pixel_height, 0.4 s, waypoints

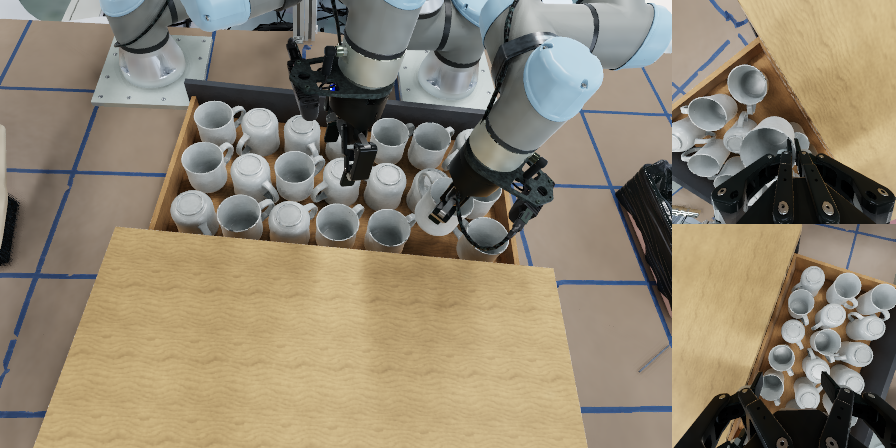R 41 545 420, -13 99 -7, -27 4 96, 87. L 210 604 368, -16 99 2, -60 -8 -79, 8. Camera 795, 6 87 49, 100 -7 0

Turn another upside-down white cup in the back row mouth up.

R335165245504495504501 L438218187496525484492
